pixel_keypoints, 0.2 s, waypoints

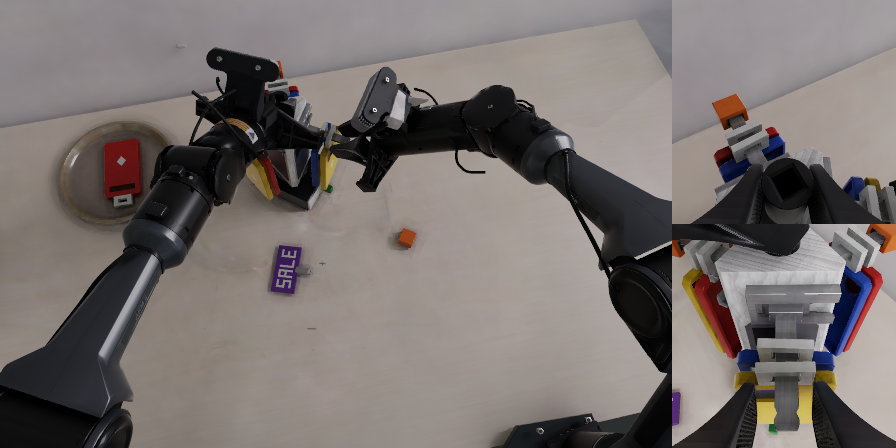R 11 -119 696, -76 -1 65, 33 -87 36, 29. L -76 -163 663, 27 -52 81, 95 30 -12, 24. Camera 764, 0 -38 -92

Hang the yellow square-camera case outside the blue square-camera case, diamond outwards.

R580363499505385507509368492 L407371500451325502438319498
